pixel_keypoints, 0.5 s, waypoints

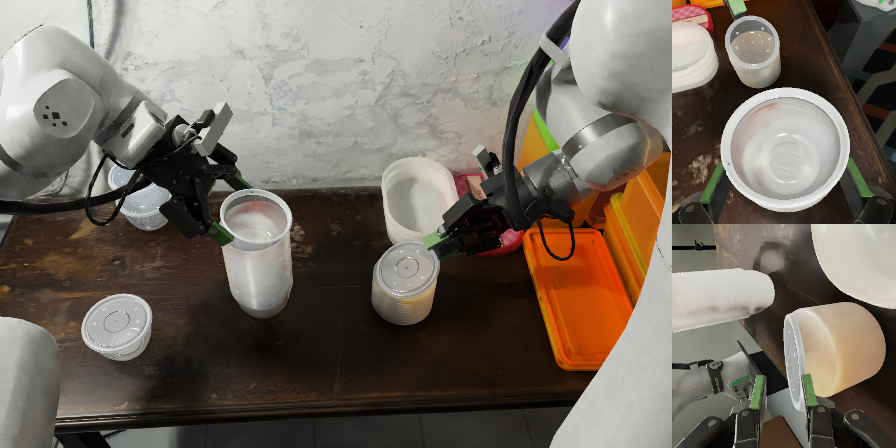R 159 36 912, -85 48 24, 48 50 72, 34. L -137 -9 832, 66 59 46, -20 73 -65, 91. Camera 829, 1 -67 -74

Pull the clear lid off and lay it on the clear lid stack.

R669479500587509477612557522 L341411500394535499417452499
